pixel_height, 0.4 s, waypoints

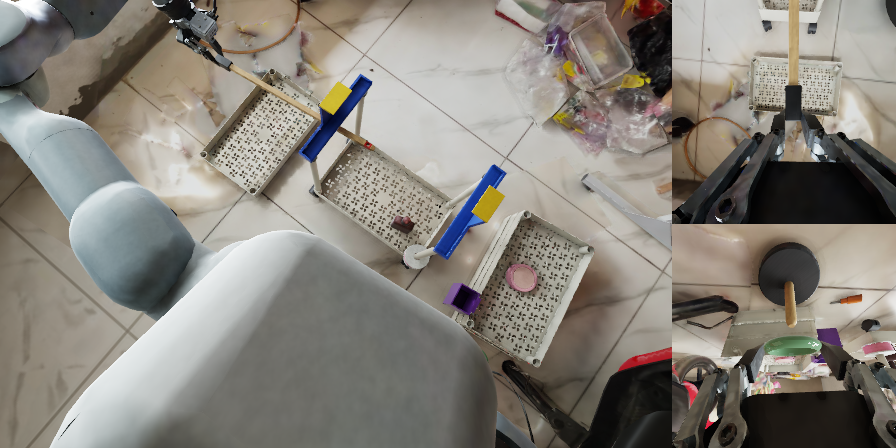R 360 1048 -195, 37 72 58, -85 0 53, 74. L -290 873 555, 30 93 -19, -53 0 -85, 20. Camera 1181, 0 99 16, 100 0 0

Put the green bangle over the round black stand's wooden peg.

R467360086503499498464 L219060308500500500493
